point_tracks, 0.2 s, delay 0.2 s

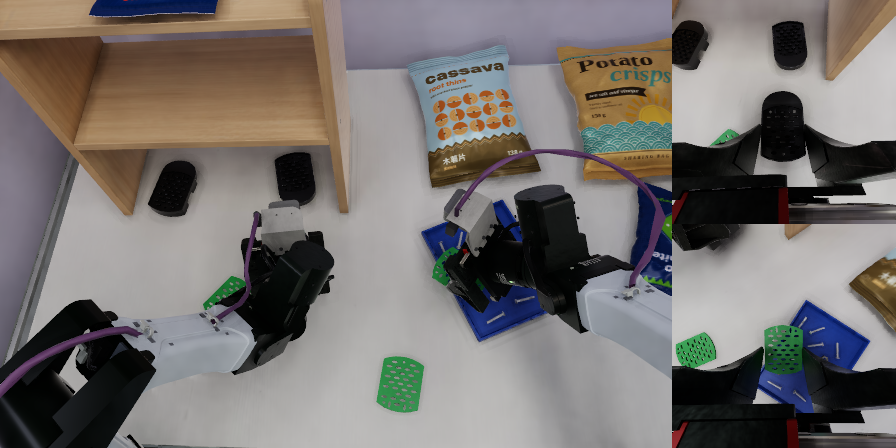R 190 68 843, -56 -6 83, 58 -74 34, 60. L -72 59 895, -5 -51 86, 99 -10 0, 65. Camera 852, -8 -46 -88
0: (531.0, 281.1, 0.744)
1: (449.3, 290.5, 0.830)
2: (476.3, 249.6, 0.857)
10: (288.6, 309.8, 0.793)
11: (317.2, 258.4, 0.895)
12: (263.7, 263.8, 0.896)

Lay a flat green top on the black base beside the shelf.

0: (531.0, 281.0, 0.744)
1: (456.3, 279.8, 0.837)
2: (469.6, 259.7, 0.850)
10: (329.6, 317.3, 0.781)
11: (321.6, 265.8, 0.884)
12: (295.1, 276.0, 0.879)
